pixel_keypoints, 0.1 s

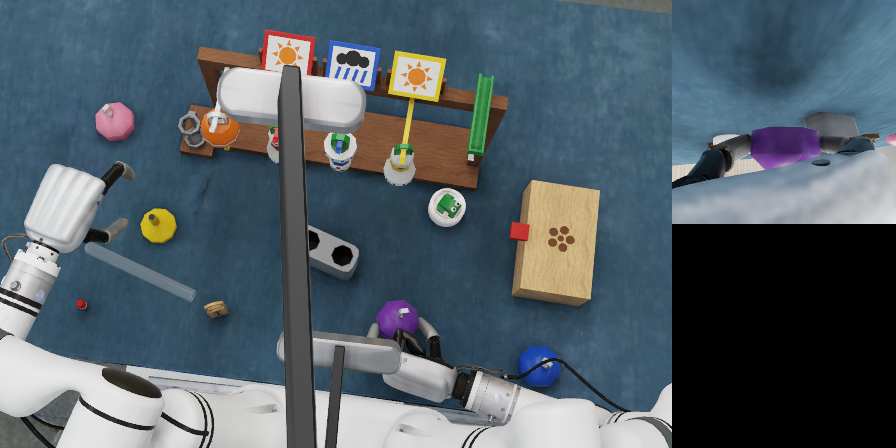R 99 159 1291, -18 -56 81, -98 10 -15, 60, tips -3 83 137, -14 135 153, -14 79 81, -30 80 71, -46 83 61. L -295 -32 1163, 62 -7 78, 20 -95 -25, 54, tips 2 82 134, 19 131 150, 18 80 81, 34 81 71, 54 79 71. Camera 1354, 0 -26 -97

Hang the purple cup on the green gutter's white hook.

R593717492577643494556645496 L214472500293424499286506501t500501499i500500500
